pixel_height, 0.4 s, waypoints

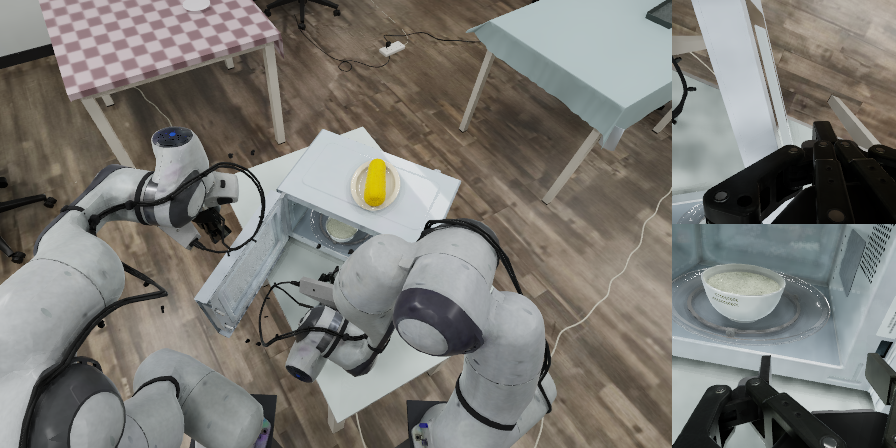R 60 1025 523, 36 28 89, 93 -15 -33, 75. L -282 851 526, 0 100 0, -80 0 60, 0. Camera 1129, 1 83 56, 100 -2 0

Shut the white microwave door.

R366282117507501476487 L230250248500499499500
